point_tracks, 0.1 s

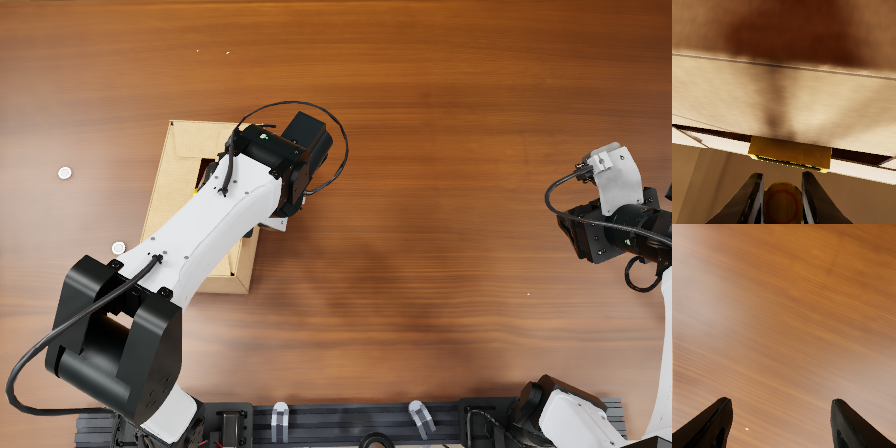R 332 -13 770, -20 -18 96, 93 -35 12, 49. L -185 -37 799, -65 -1 76, -16 98 -13, 21. Camera 908, 0 -30 -95
0: (643.4, 231.4, 0.655)
1: (557.6, 223.4, 0.766)
2: (602.1, 205.8, 0.775)
10: (250.3, 194.6, 0.708)
11: (202.0, 211.5, 0.796)
12: (207.4, 183.5, 0.802)

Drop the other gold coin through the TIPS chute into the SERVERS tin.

0: (643.3, 231.3, 0.655)
1: (557.3, 223.5, 0.766)
2: (602.2, 205.8, 0.775)
10: (250.3, 194.6, 0.708)
11: (200.3, 220.1, 0.795)
12: (209.0, 175.0, 0.803)
